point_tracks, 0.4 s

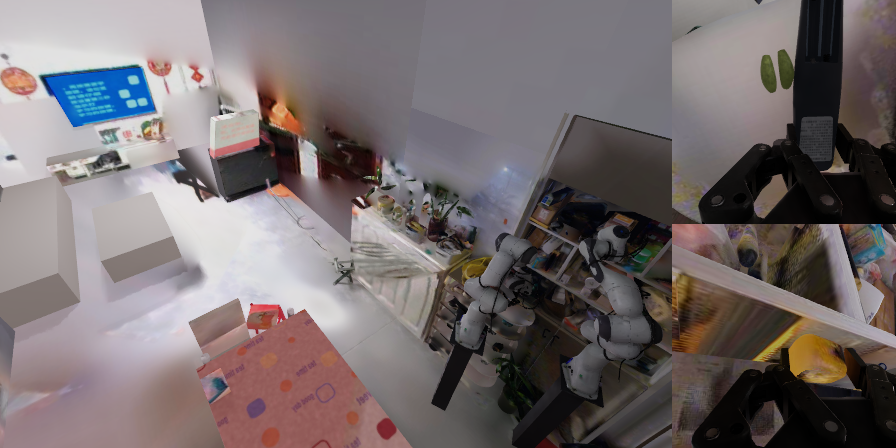R 1466 113 1837, 28 22 93, -90 -26 33, 56. L 1205 555 2220, -1 78 62, -28 -60 75, 41. Camera 1805, 0 -79 -61
0: (597.9, 239.7, 1.725)
1: (595.4, 245.2, 1.824)
2: (580.2, 241.5, 1.850)
10: (513.4, 291.8, 2.145)
11: (504.3, 299.4, 2.243)
12: (510.3, 306.3, 2.197)

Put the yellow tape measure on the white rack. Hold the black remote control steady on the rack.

0: (601.1, 237.9, 1.703)
1: (594.3, 242.5, 1.809)
2: (587.0, 240.8, 1.821)
10: (513.8, 291.3, 2.141)
11: (506.6, 301.2, 2.224)
12: (508.6, 303.6, 2.208)
